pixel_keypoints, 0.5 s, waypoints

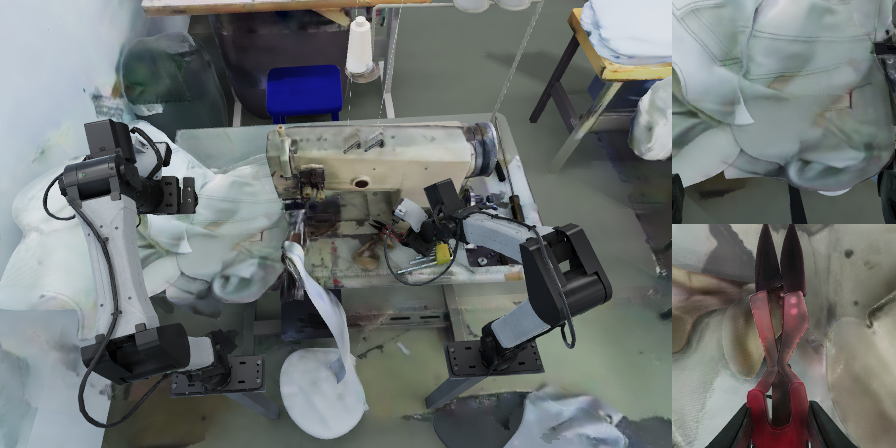R 180 37 1036, -43 20 88, 53 -73 42, 27. L -328 -45 799, 1 5 100, 100 -5 -1, 98. Camera 963, -2 -51 -86

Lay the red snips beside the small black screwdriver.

R623517466585535470589526461 L304454500
